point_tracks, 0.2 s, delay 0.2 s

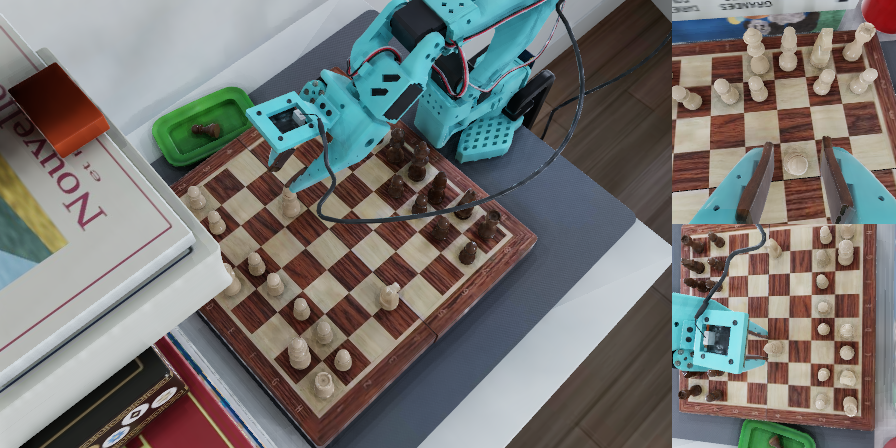R -45 -51 540, -63 68 39, -59 -74 34, 18. Camera 573, 0 -44 -90
0: (374.2, 57.6, 0.494)
1: (296.6, 181.2, 0.534)
2: (272.2, 150.6, 0.547)

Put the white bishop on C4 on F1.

0: (373.1, 66.2, 0.509)
1: (296.5, 184.4, 0.550)
2: (274.2, 155.4, 0.562)
